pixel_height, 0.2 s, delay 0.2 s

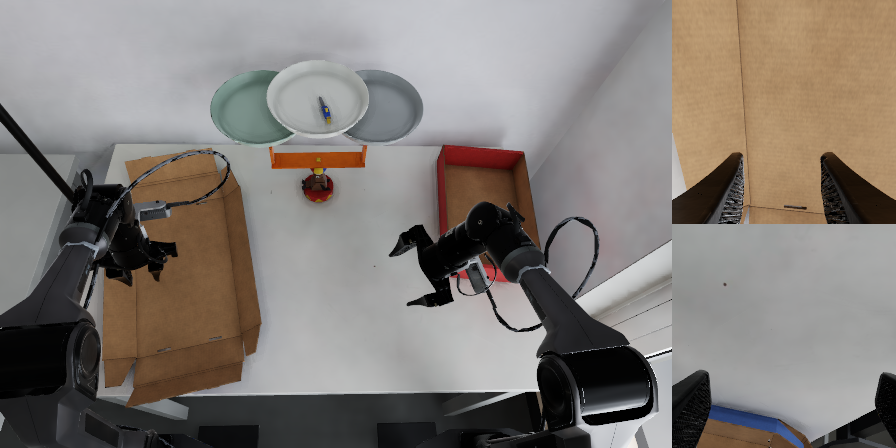R 154 741 298, -50 87 -2, 32 16 -94, 93. L -335 757 301, -8 99 -13, 96 11 25, 44. Camera 850, 3 87 48, 100 -3 0

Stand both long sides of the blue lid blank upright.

R404278110499499501501 L140279089502500482501
